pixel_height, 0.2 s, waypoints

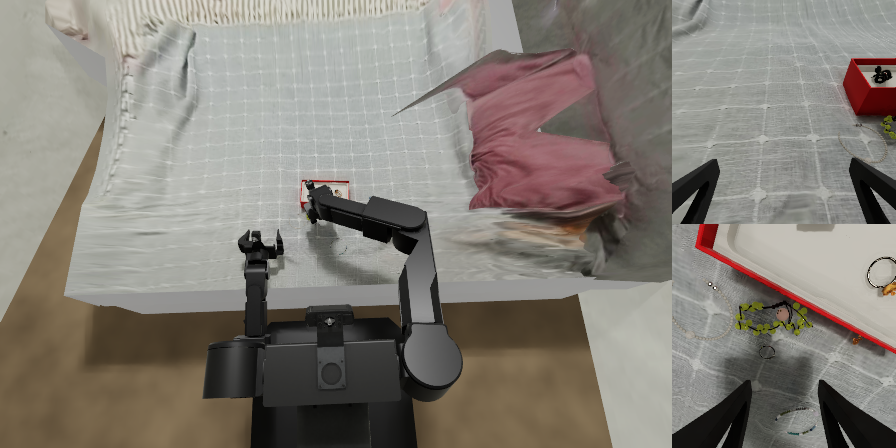R -39 1170 508, -1 100 2, 90 0 43, 51. L -239 1160 442, -2 34 94, 100 0 2, 99. Camera 1235, 1 93 38, 100 -1 0

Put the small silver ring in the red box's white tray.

R319219056499502500501 L263233074500500500499
